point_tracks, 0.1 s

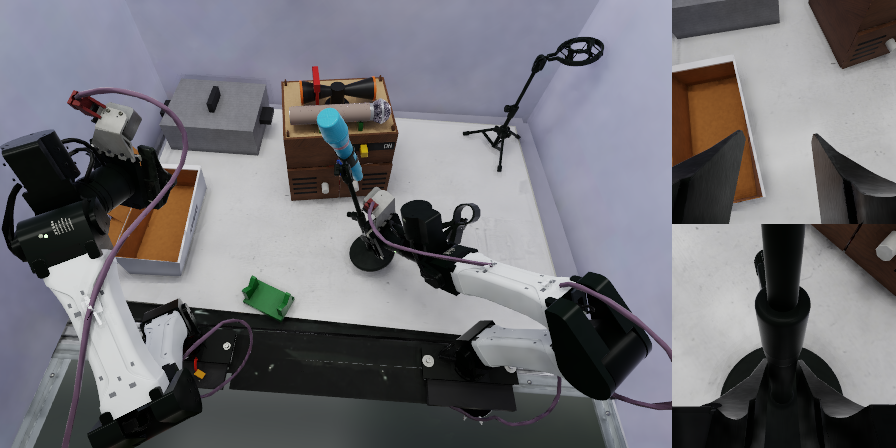R 72 22 860, -64 -31 70, 67 -67 32, 17. L -311 -86 643, 23 -56 80, 97 23 -12, 44. Camera 849, 2 -53 -85
0: (406.7, 251.8, 0.776)
1: (361.8, 238.8, 0.855)
2: (371.9, 228.1, 0.866)
10: (108.5, 211.0, 0.547)
11: (174.8, 178.6, 0.639)
12: (141.5, 170.9, 0.646)

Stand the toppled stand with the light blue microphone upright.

0: (401.3, 243.3, 0.780)
1: (356.7, 221.8, 0.844)
2: (362.4, 216.3, 0.851)
10: (108.7, 211.1, 0.547)
11: (174.9, 178.7, 0.639)
12: (141.5, 171.0, 0.647)
